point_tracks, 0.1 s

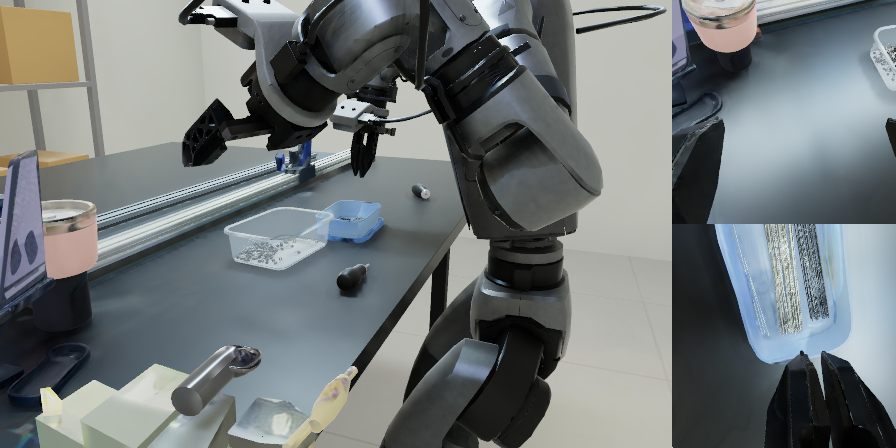R 39 -90 922, -16 96 22, -84 -25 48, 5. L -84 -62 468, -59 37 71, 68 -24 69, 80. Camera 269, 0 -96 -28
0: (372.7, 96.4, 0.897)
1: (366.4, 171.4, 0.916)
2: (353.2, 168.3, 0.928)
10: (317.1, 68.4, 0.383)
11: (280.3, 141.5, 0.503)
12: (184.0, 159.2, 0.434)

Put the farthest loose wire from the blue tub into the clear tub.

0: (364.3, 109.0, 0.887)
1: (364.7, 183.8, 0.916)
2: (351.3, 181.3, 0.927)
